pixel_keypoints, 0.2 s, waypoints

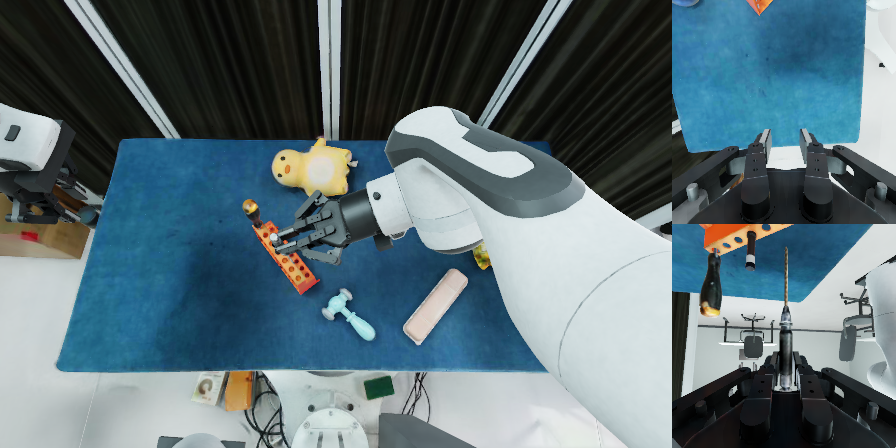R -80 28 595, -92 33 24, 23 90 -37, 15. L -424 -33 575, -1 39 92, -6 92 -39, 32. Camera 833, 2 -39 -92

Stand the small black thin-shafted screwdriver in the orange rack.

R523509526455520520455537529 L177408500233490502242451498
